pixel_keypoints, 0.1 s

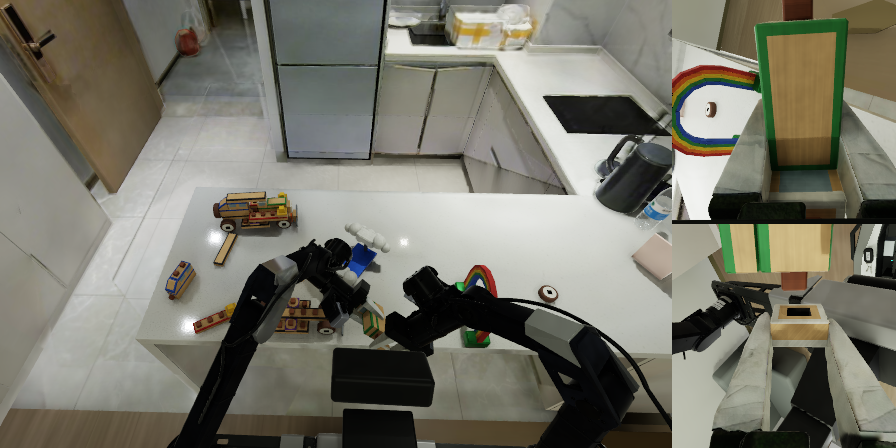R 99 274 761, -59 56 58, 79 55 27, 30. L 89 227 837, 76 65 4, -61 70 36, 31. Camera 957, 1 -64 -77

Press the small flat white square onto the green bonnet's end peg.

R585655498541683503548690493 L499593499534644492540637506
